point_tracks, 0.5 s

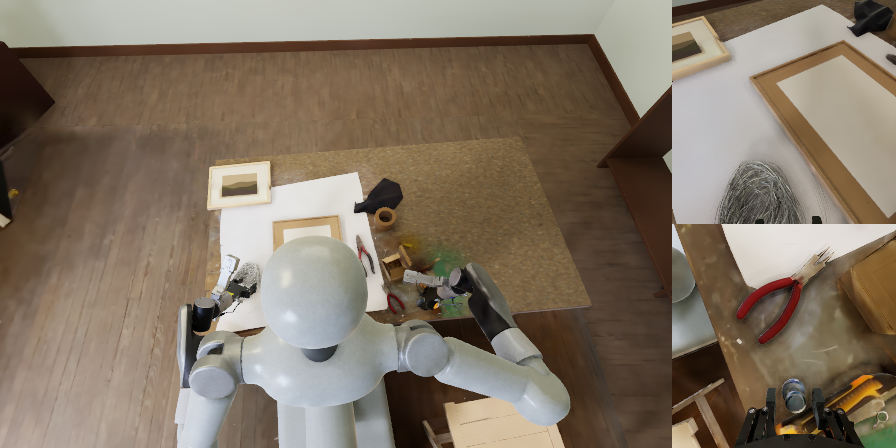R 306 268 1346, -31 38 87, 26 -85 46, 34. L -311 208 1329, 28 -21 94, 92 33 -21, 46. Camera 1355, -1 -49 -87
0: (441.7, 292.3, 1.241)
1: (421.6, 307.3, 1.333)
2: (424.0, 292.8, 1.358)
10: (227.8, 297.2, 1.217)
11: (255.1, 287.3, 1.323)
12: (238.5, 280.4, 1.336)

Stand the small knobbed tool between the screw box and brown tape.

0: (440.4, 293.3, 1.254)
1: (421.3, 303.6, 1.353)
2: (422.2, 298.3, 1.363)
10: (227.8, 297.2, 1.217)
11: (255.2, 287.3, 1.323)
12: (238.4, 280.3, 1.336)
